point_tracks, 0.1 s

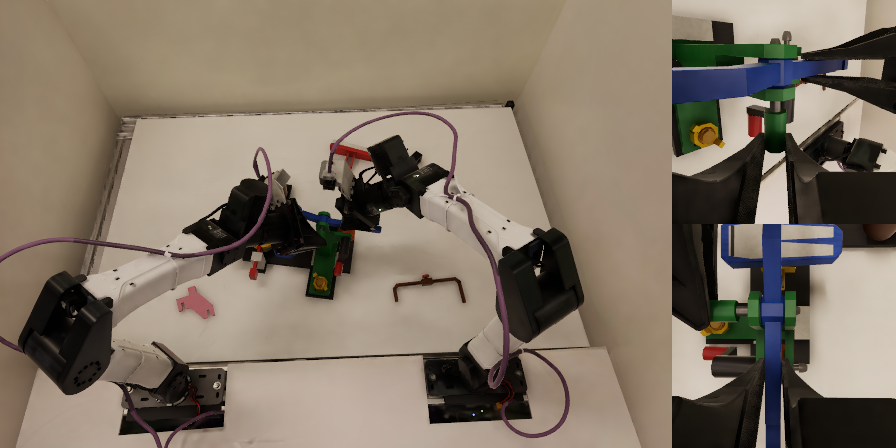R 17 -4 913, -74 25 62, 14 -85 51, 12. L -38 35 893, 71 -8 70, 65 -31 -69, 16. Camera 945, -1 -51 -86
0: (390.6, 206.6, 0.838)
1: (343.0, 228.7, 0.905)
2: (345.0, 215.9, 0.921)
10: (270.1, 247.6, 0.808)
11: (322.8, 238.3, 0.880)
12: (312.1, 243.2, 0.905)

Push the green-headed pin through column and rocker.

0: (390.6, 206.6, 0.838)
1: (343.3, 226.3, 0.908)
2: (344.5, 218.2, 0.918)
10: (271.5, 240.5, 0.815)
11: (320.8, 228.9, 0.892)
12: (315.0, 231.8, 0.906)
